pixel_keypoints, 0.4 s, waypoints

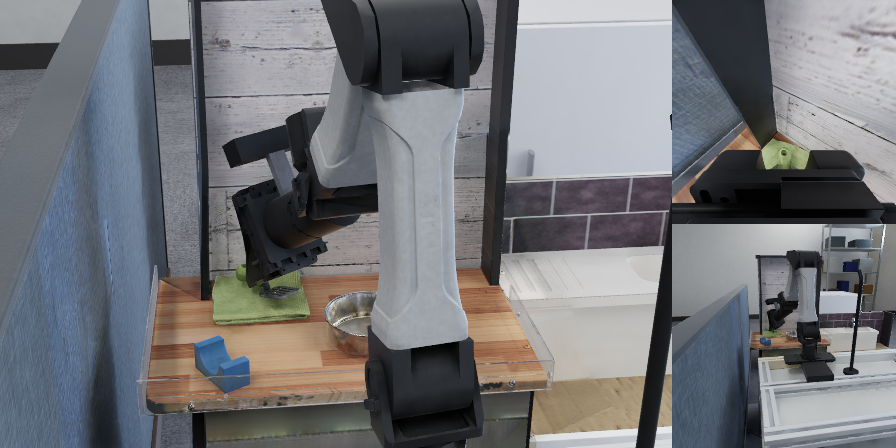R -87 62 1201, -55 24 80, 75 -27 60, 14. Camera 582, 0 -91 -41

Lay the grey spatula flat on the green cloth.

R471552506410582511425574504
